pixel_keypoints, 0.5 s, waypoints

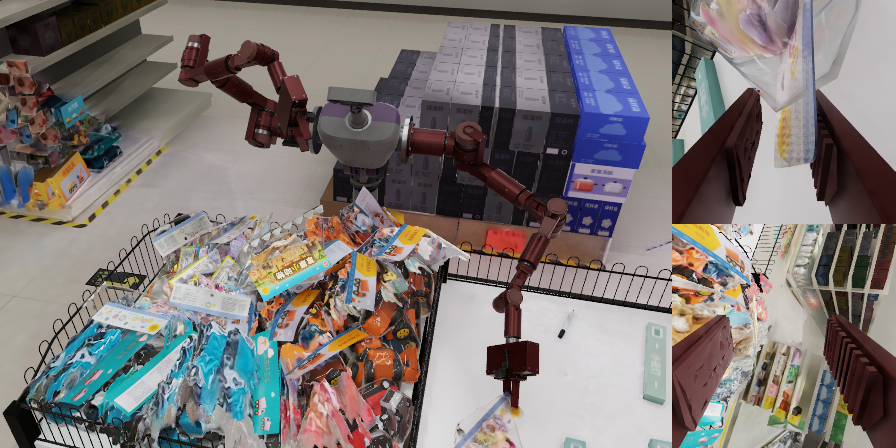R -82 -220 1576, 35 86 -38, 20 -47 -86, 46. L 472 484 1596, -14 92 -38, -45 28 85, 20. Camera 1377, 0 -83 -56

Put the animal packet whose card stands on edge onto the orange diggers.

R455325500468388502471365498 L674701505662768515684766494
